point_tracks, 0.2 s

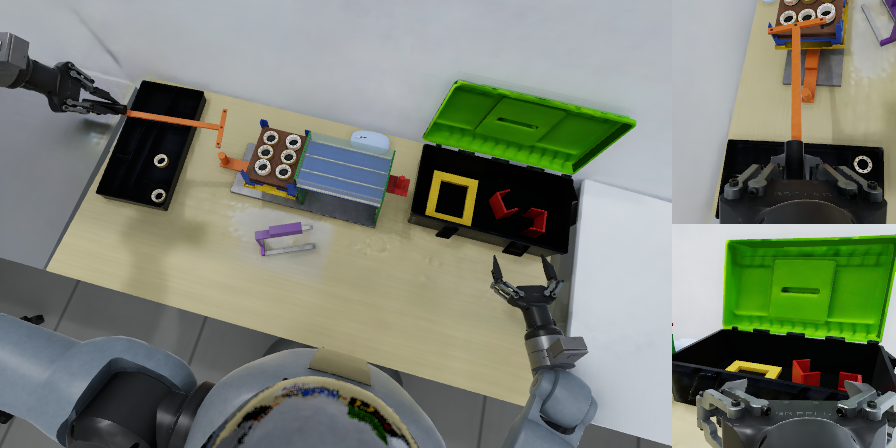R 403 68 852, -2 -84 55, 100 -2 1, 103. L -456 -239 790, 37 8 93, -12 99 -4, 21. Camera 948, 0 -31 -95
0: (533.9, 306.2, 0.787)
1: (489.8, 255.2, 0.852)
2: (545.1, 254.0, 0.853)
10: (53.1, 83.3, 0.679)
11: (112.9, 117.6, 0.790)
12: (115.8, 97.9, 0.791)

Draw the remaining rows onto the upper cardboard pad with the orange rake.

10: (59.9, 102.9, 0.699)
11: (119.1, 128.9, 0.808)
12: (120.5, 119.6, 0.809)
